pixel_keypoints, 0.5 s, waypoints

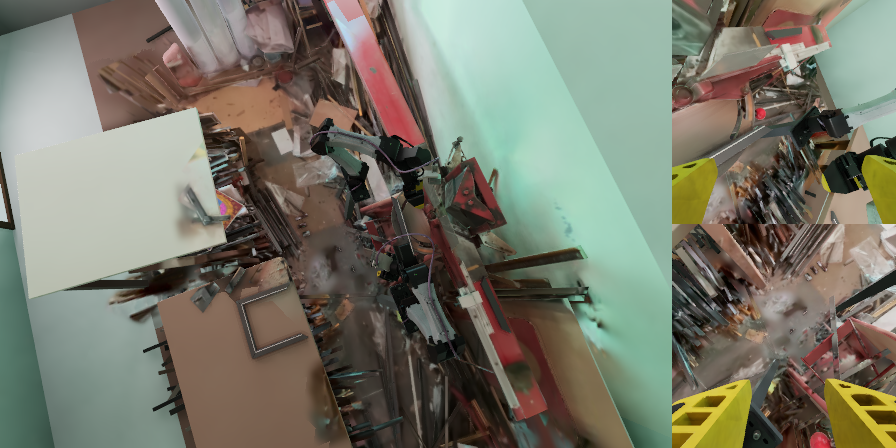R 184 165 1236, -42 5 91, 33 -92 20, 48. L 314 -92 1166, 48 79 39, -19 53 -83, 94. Camera 1397, 0 -18 -98

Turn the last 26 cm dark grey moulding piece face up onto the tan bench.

R610575495589573505599560501 L571423500584474500583453500
